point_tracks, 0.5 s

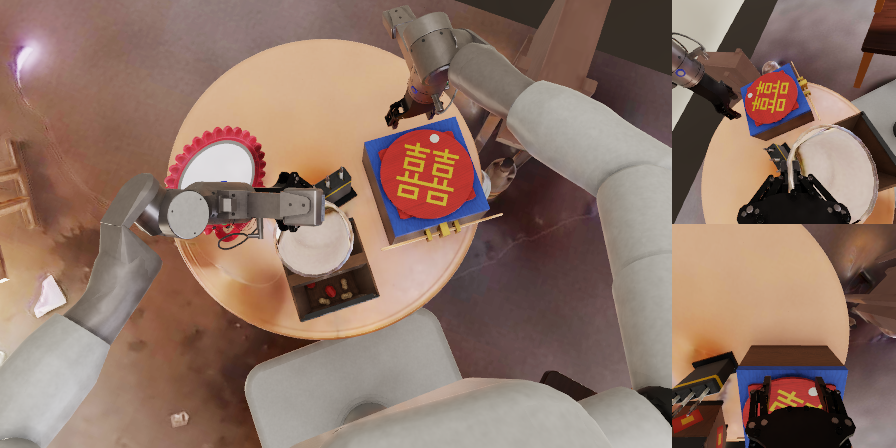R 138 -193 1103, -1 21 98, 96 -27 7, 60. L -31 -35 948, 68 -4 73, -1 100 7, 6. Camera 1176, 0 -24 -97
0: (422.0, 90.2, 0.985)
1: (391.1, 123.8, 1.100)
2: (432.6, 112.4, 1.105)
10: (256.6, 202.4, 0.860)
11: (315.8, 209.6, 0.949)
12: (316.0, 193.1, 0.947)

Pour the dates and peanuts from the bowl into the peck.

0: (422.1, 90.2, 0.985)
1: (391.0, 123.9, 1.100)
2: (432.7, 112.3, 1.105)
10: (210.8, 224.2, 0.860)
11: (273.3, 221.3, 0.951)
12: (270.5, 208.9, 0.951)
